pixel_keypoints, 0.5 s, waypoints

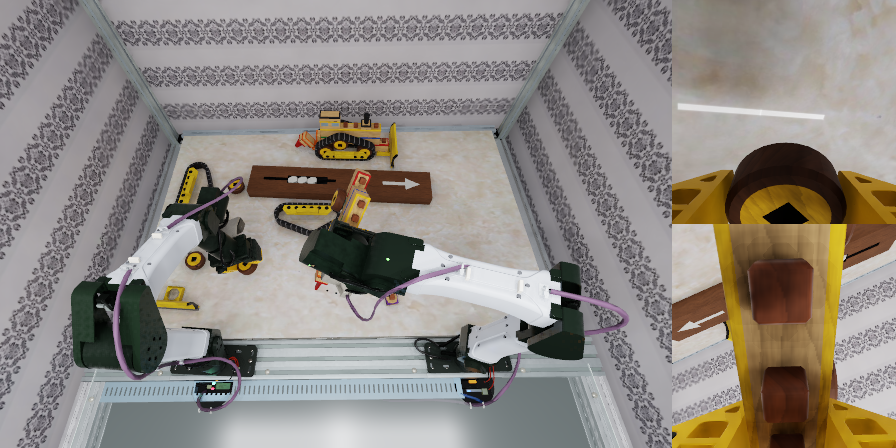R 26 12 676, -9 -39 92, -93 -31 -22, 31. L -230 100 828, 30 46 84, 93 -34 -14, 51. Camera 848, -1 -49 -87

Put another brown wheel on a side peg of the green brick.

R520550500516511495508507505 L390515488431539476423541483
